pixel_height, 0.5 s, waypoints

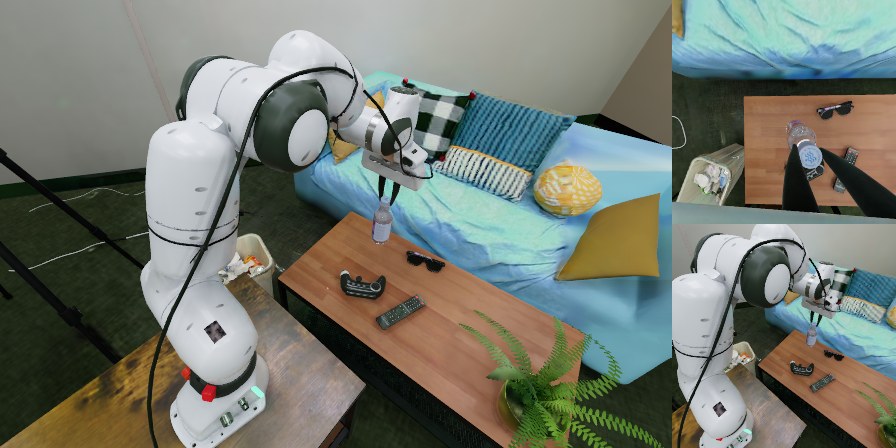R 174 615 737, 2 100 2, 75 0 -66, 32. Camera 873, 1 70 71, 100 -2 0

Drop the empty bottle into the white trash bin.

R320190264497479502468
